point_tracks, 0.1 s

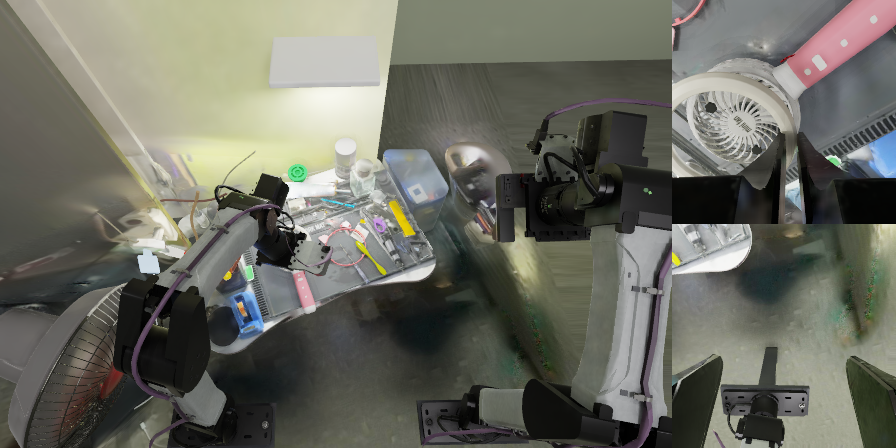R 311 12 623, -1 1 100, 100 -2 1, 87. L -116 84 850, 34 46 82, -31 88 -36, 8. Camera 860, -1 -48 -88
0: (569.5, 231.3, 0.503)
1: (491.7, 231.7, 0.622)
2: (556.0, 230.2, 0.623)
10: (257.1, 238.5, 0.751)
11: (282.2, 266.7, 0.845)
12: (286.7, 255.5, 0.855)

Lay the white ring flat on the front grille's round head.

0: (569.5, 231.4, 0.503)
1: (491.8, 231.9, 0.622)
2: (556.0, 230.3, 0.623)
10: (252.5, 241.5, 0.737)
11: (279.2, 268.5, 0.832)
12: (282.6, 260.3, 0.839)
